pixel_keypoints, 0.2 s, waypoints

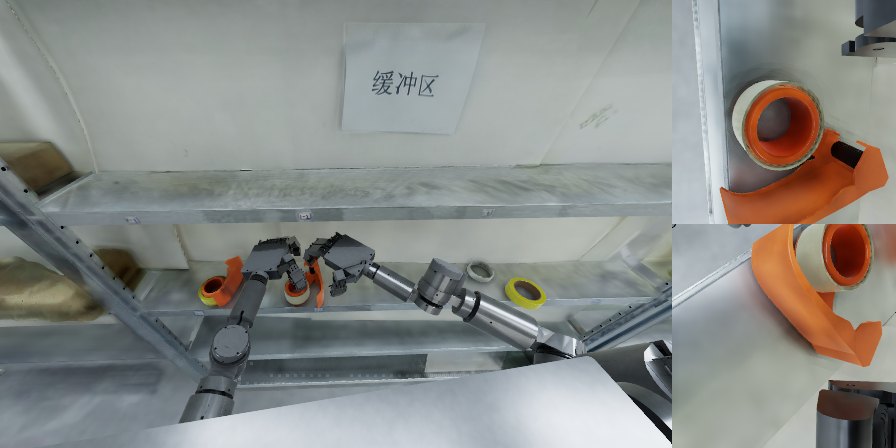R -22 152 684, -28 69 67, 38 71 -59, 95, tips -59 -41 149, -90 -152 147, -64 -168 144, -6 -90 63. L -130 144 692, 40 70 59, -36 -47 80, 110, tips -60 55 144, -86 178 129, -65 205 126, -11 105 32. Base. Head -8 40. Camera 692, 1 -77 -64

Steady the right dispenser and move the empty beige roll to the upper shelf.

R502538512486550516500601510t500500500i500501500m500501500r500500500 L435538513452555516462599506t500500500m500500500r500500500 B500500500 E501499
